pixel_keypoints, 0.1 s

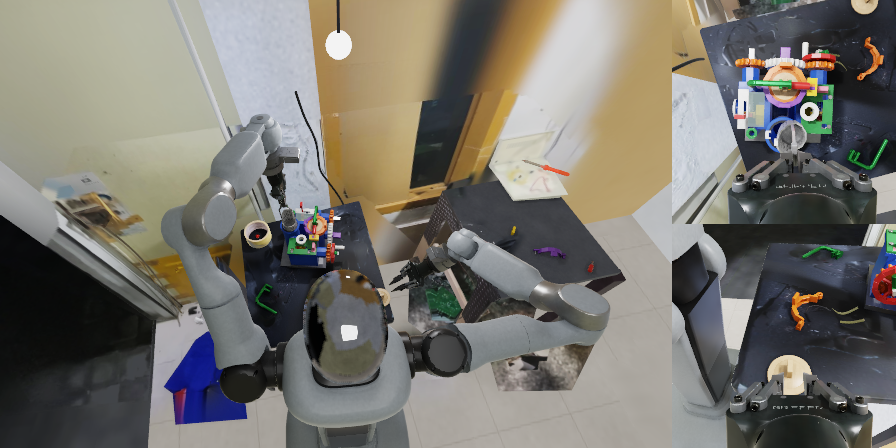R 199 222 1247, -68 52 52, -25 -83 50, 22. L -173 -65 1183, 8 57 82, -2 82 -57, 7. Camera 1247, -2 -54 -84

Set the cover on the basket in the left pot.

R583573503558602504555590500 L443436506449474509449468504
